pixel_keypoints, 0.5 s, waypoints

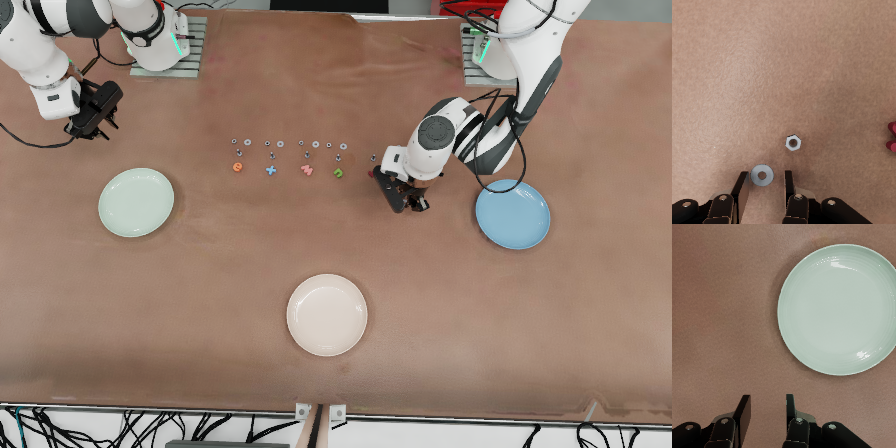R -553 -228 973, 0 32 95, -49 83 -28, 32. L 191 -69 1094, -2 30 95, -44 -86 26, 32. Camera 1033, 1 -31 -95

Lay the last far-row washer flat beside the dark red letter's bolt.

R244316500280350499268371501 L577439503565456502573476503
